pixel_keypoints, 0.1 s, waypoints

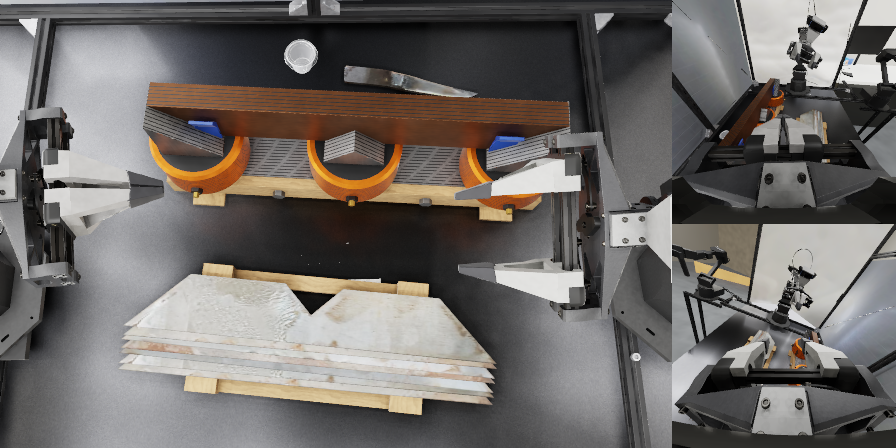R 114 7 505, -99 7 13, -8 -99 -12, 56. L -168 -32 541, 97 -9 23, 15 95 -26, 0. Camera 805, -1 -26 -97

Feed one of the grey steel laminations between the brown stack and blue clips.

R748502472603583513592467485 L186422481333415508330387508
